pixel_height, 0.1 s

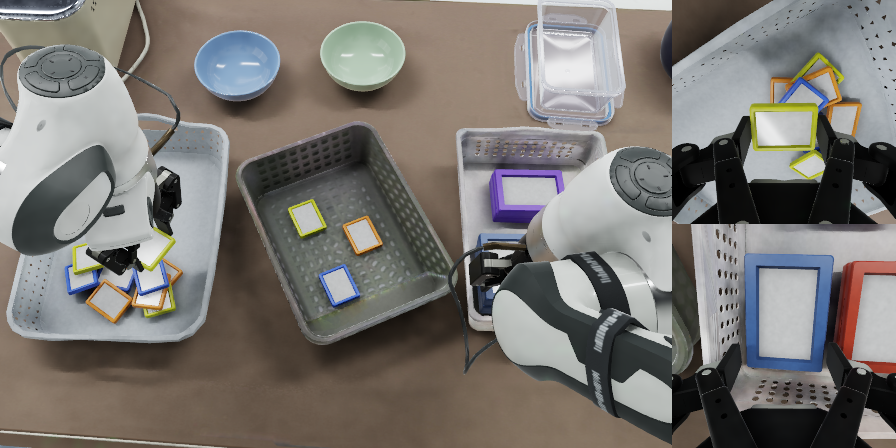R 224 803 351, -9 98 17, 100 8 2, 77. L -247 771 392, -4 100 2, -53 0 -85, 57. Camera 858, -1 88 48, 100 1 0

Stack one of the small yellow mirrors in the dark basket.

R523272088498493497501 L170231110498483498484
